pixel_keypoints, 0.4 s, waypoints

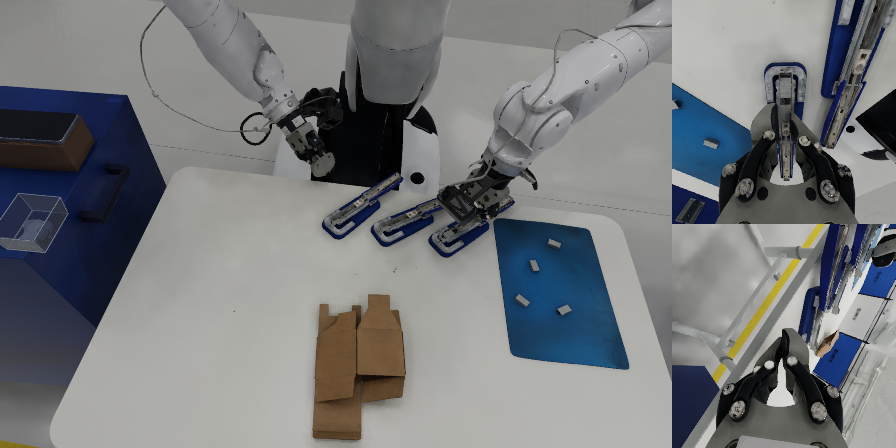R -25 -118 950, 56 80 21, 49 -11 -86, 0. L 255 -3 851, -26 69 68, -55 -68 48, 10. Camera 729, 3 -59 -81

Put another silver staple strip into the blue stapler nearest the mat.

R458353500 L656431506622494503629504509
